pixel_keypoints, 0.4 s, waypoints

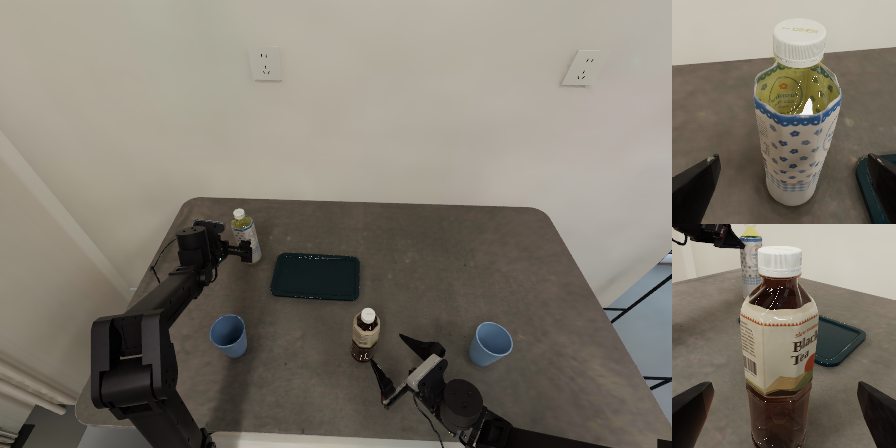R 117 278 699, -60 -44 66, 79 -44 42, 87. L -288 45 893, 16 -30 94, 98 13 -13, 88. Camera 840, 0 -68 -73

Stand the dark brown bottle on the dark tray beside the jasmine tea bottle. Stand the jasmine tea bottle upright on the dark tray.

R571717562514682551550638553 L389534572427515562390507562
